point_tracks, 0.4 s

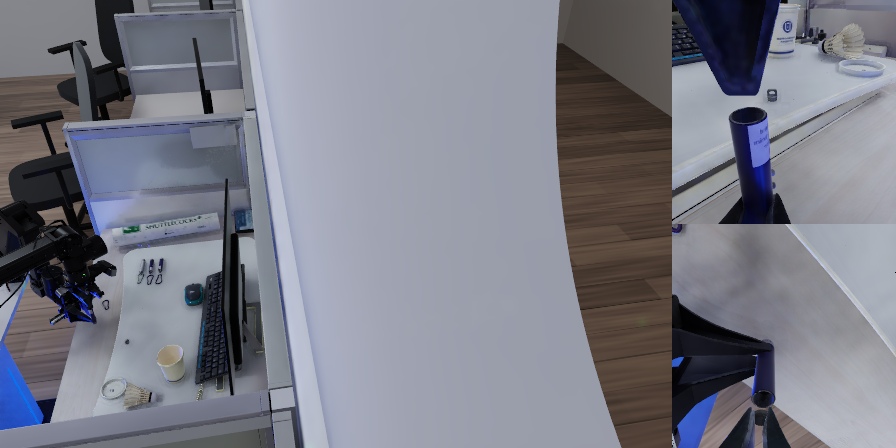R -734 235 1624, -2 81 59, 83 34 -45, 7. L -741 287 1670, 82 40 -41, -57 48 -67, 11. Camera 1305, 0 -80 -60
0: (77.1, 272.7, 1.554)
1: (84.8, 301.6, 1.630)
2: (90.5, 305.3, 1.618)
10: (67.6, 300.3, 1.719)
11: (87.6, 321.5, 1.659)
12: (96.5, 315.4, 1.680)

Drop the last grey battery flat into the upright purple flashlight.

0: (77.1, 272.6, 1.553)
1: (85.6, 301.9, 1.628)
2: (89.8, 304.6, 1.619)
10: (67.5, 300.4, 1.719)
11: (88.9, 320.7, 1.663)
12: (94.6, 316.7, 1.676)
